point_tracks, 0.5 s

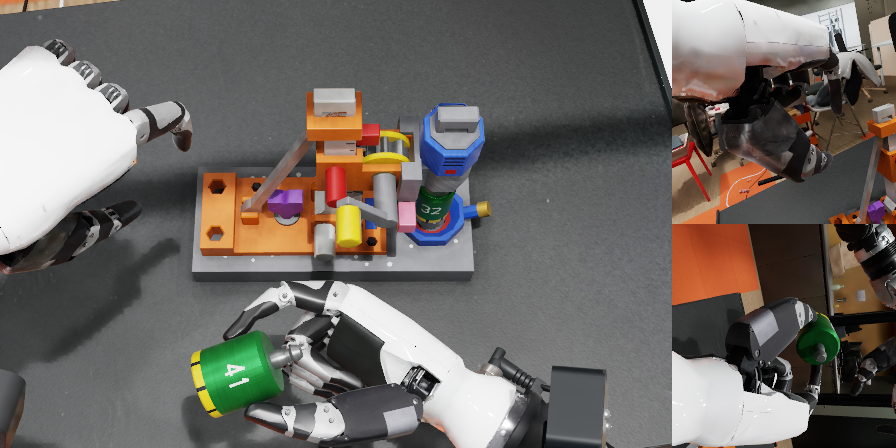R -53 88 574, -91 14 -40, -30 -88 36, 40, tips 11 76 185, 0 132 184, -11 82 116, -28 85 117, -46 87 119. L -106 -28 566, 39 2 92, -61 75 24, 43, tips 6 -73 186, -4 -133 182, -16 -83 118, -33 -83 117, -51 -87 118. Camera 769, 0 -39 -92
0: (423.1, 333.2, 0.621)
1: (261.4, 419.9, 0.563)
2: (234.4, 324.6, 0.585)
3: (0.011, 0.076, 0.185)
4: (0.000, 0.132, 0.184)
5: (-0.011, 0.082, 0.116)
6: (-0.028, 0.085, 0.117)
7: (-0.046, 0.087, 0.119)
10: (11.8, 160.2, 0.455)
11: (125.5, 217.3, 0.573)
12: (186.0, 135.4, 0.558)
13: (0.006, -0.073, 0.186)
14: (-0.004, -0.133, 0.182)
15: (-0.016, -0.083, 0.118)
16: (-0.033, -0.083, 0.117)
17: (-0.051, -0.087, 0.118)

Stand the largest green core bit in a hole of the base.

0: (428.9, 359.2, 0.642)
1: (296.1, 379.7, 0.557)
2: (283.2, 351.3, 0.567)
10: (-29.8, 189.0, 0.447)
11: (154.1, 278.2, 0.542)
12: (203.7, 161.5, 0.523)
13: (0.006, -0.072, 0.186)
14: (-0.004, -0.135, 0.182)
